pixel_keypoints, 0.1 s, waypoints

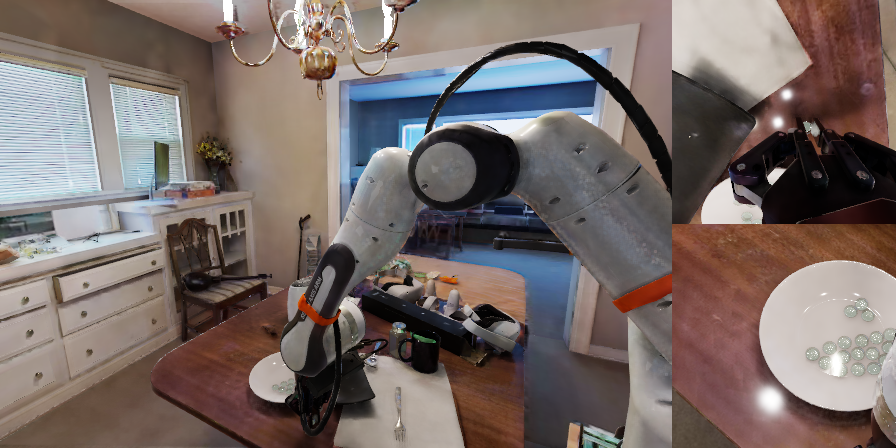R -55 459 765, 3 98 20, -75 15 -65, 17. Camera 621, 0 -98 -20

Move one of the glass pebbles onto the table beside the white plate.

R475728499479792492472799506
